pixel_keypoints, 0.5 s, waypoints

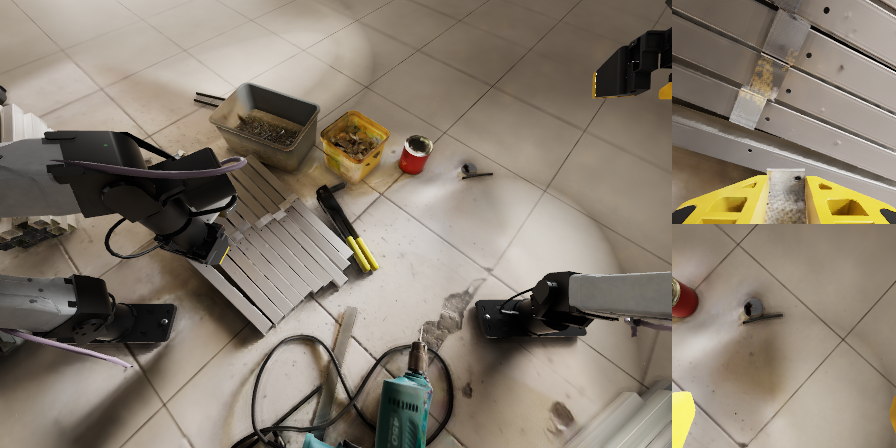R 434 -194 380, 0 -2 100, 100 1 0, 94. L -237 53 497, -1 45 89, 95 28 -13, 16. Camera 552, 2 -47 -88

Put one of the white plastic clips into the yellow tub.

R897212500 L409368530448422532437411541
